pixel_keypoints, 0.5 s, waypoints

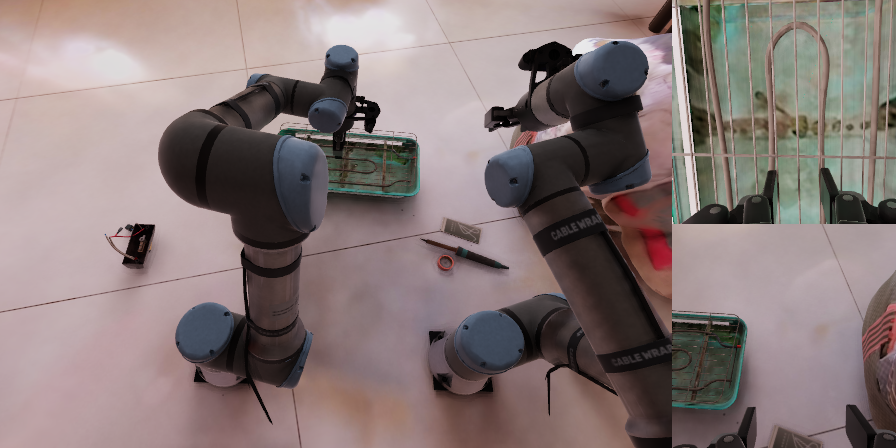R 356 -203 814, -1 -1 100, 100 2 1, 64. L 9 -210 1127, -2 49 87, -9 87 -49, 32. Camera 985, 1 -49 -87

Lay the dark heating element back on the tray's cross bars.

R700331500651354500688355500 L504357519502403525503395510
